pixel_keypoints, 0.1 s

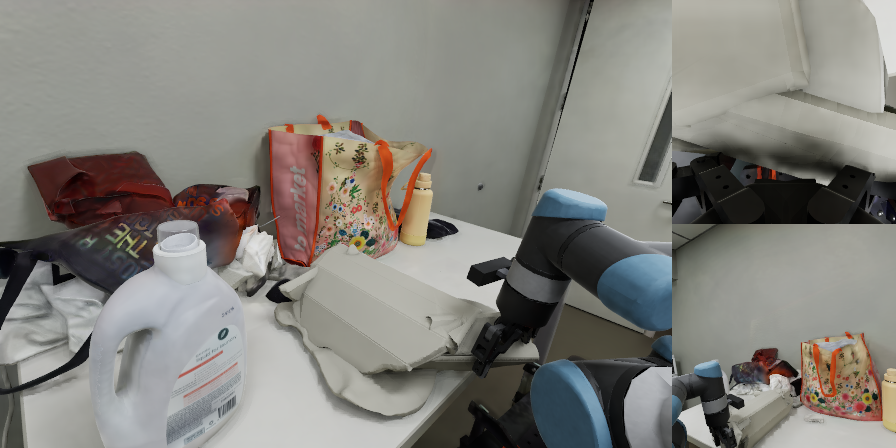R 271 234 567, -15 90 42, 85 -10 52, 85. Camera 446, 8 -94 -32

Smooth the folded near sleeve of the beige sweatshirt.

R682620512636720506669685521
